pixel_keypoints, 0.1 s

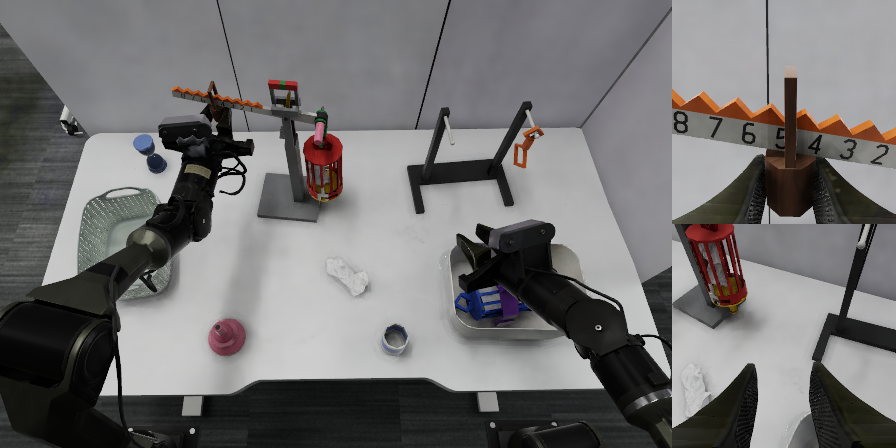R 208 20 678, -41 -48 78, 89 -41 22, 29. L -199 -189 756, 10 -84 53, 99 8 -6, 25. Camera 857, 0 -46 -89

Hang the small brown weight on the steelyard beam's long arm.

R695587500621530499649508501 L367425526391346525379344523
